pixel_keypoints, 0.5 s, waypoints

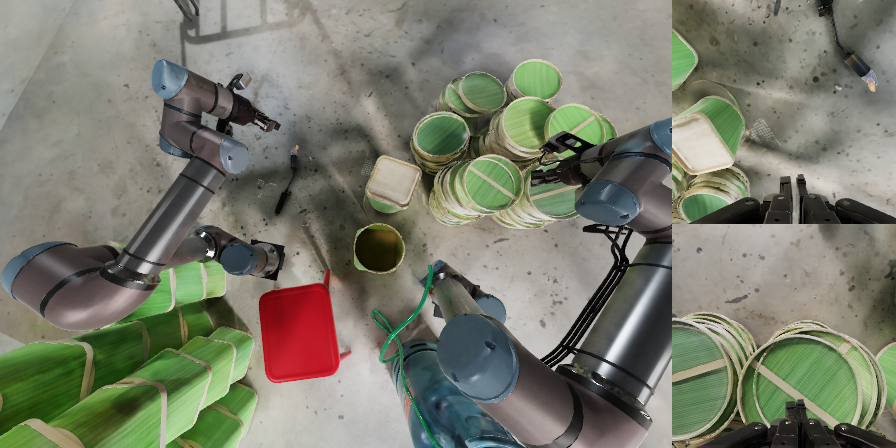R 600 -126 654, 12 4 99, -99 -3 12, 2. L -203 -331 728, 54 -6 84, -63 -69 35, 6. Camera 1137, -10 -16 -98

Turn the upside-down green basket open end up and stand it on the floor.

R621434719615449675611450676 L466335688493360625493365631
